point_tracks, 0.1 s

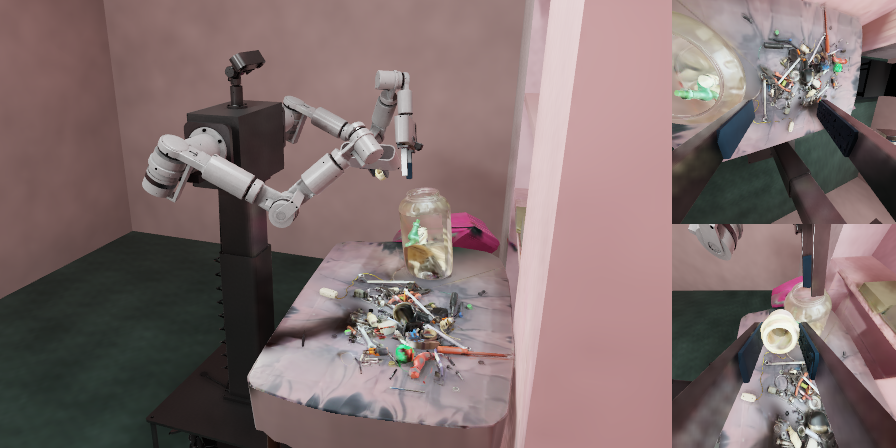R 140 -161 1871, 28 28 92, 94 11 -32, 33. L 238 -169 1979, 2 100 -6, -32 -5 -95, 65. Camera 919, 0 -94 -34
0: (371.7, 158.8, 1.761)
1: (372.0, 172.4, 1.879)
2: (388.3, 173.9, 1.863)
10: (406.1, 138.1, 1.987)
11: (404.6, 171.8, 1.939)
12: (409.7, 175.2, 2.020)

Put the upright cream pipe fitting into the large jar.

0: (371.7, 158.8, 1.761)
1: (373.7, 172.6, 1.878)
2: (386.6, 173.7, 1.864)
10: (393.4, 128.6, 1.925)
11: (385.2, 158.7, 1.861)
12: (390.7, 167.7, 1.938)
